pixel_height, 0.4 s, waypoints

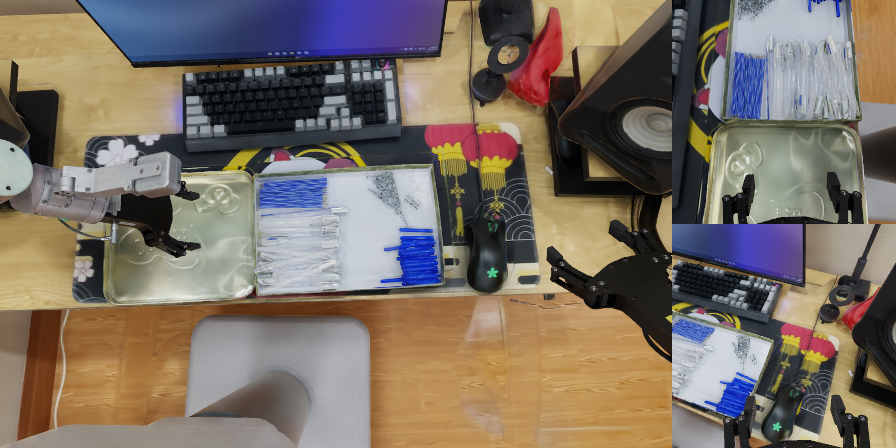R 271 491 92, -29 61 74, 92 -1 38, 70. L -223 655 163, 57 82 3, 9 -3 -100, 70. Camera 768, -1 97 23, 100 1 0

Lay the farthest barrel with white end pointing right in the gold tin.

L221217100475499504500
